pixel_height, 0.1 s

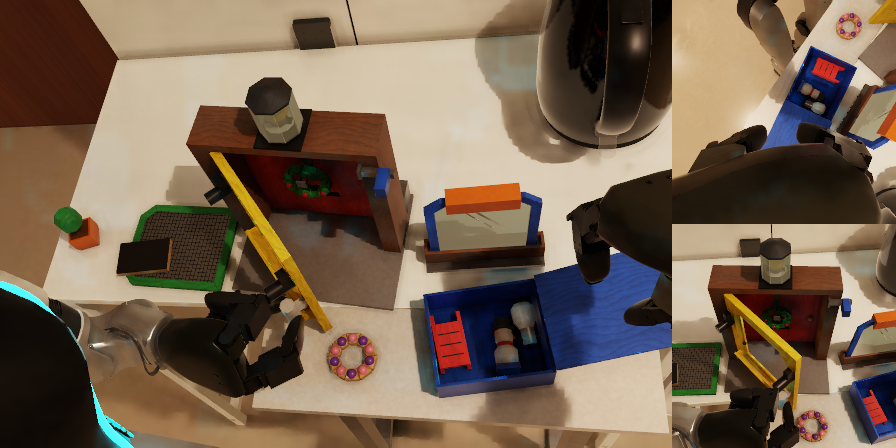R 118 520 209, -30 94 -19, -49 2 87, 30, tips -30 64 127, -27 101 122, -56 44 54. L -173 622 253, 68 32 66, 70 1 -72, 14, tips 6 75 129, 2 95 132, 43 41 59. Camera 708, -17 86 48, 98 20 0

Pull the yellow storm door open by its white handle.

R614291188500500500499i500499500m500500500 L271320086499509500492i500501500
